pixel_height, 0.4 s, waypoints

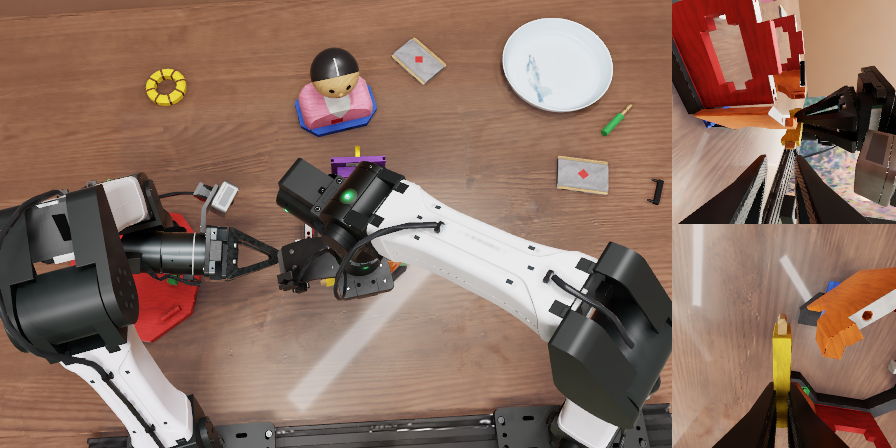R 16 754 191, -1 100 -1, -20 1 98, 9. L -101 750 213, 98 22 2, 22 -96 -17, 20. Camera 850, -2 94 33, 100 2 0

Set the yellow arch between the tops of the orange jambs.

R359271098501500499491 L271257101500500500500
